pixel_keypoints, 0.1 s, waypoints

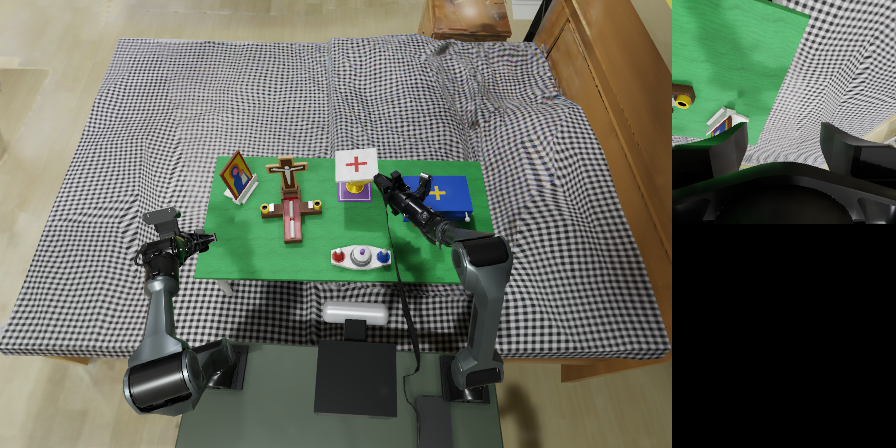R 117 -131 1120, -58 -62 53, -11 -59 -80, 6. L -372 48 975, -18 -5 98, -96 25 -16, 65. Camera 1347, 2 -47 -88

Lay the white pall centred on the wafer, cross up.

R569467502542430497543424503 L341538499332536498370522500
